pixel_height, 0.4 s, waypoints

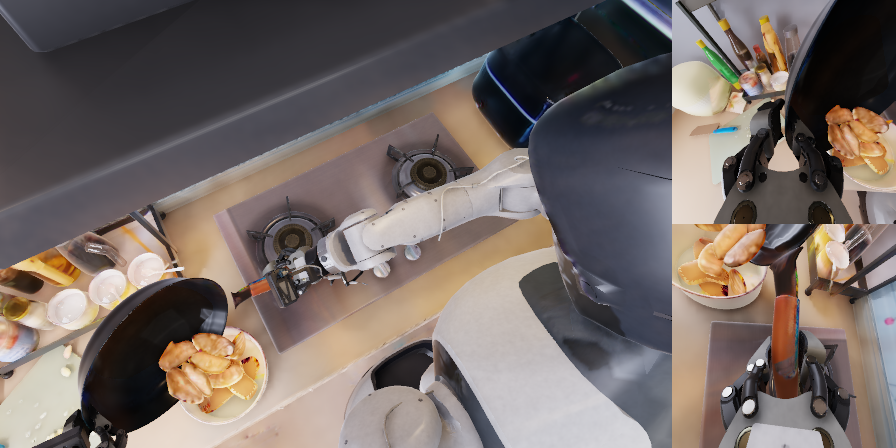R -137 850 241, -81 56 -18, -42 -35 84, 33. L -395 715 -16, -52 31 80, 85 23 47, 3. Camera 968, 0 92 40, 100 0 0

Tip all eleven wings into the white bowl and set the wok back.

R273280113505500506467 L095420255504499505497
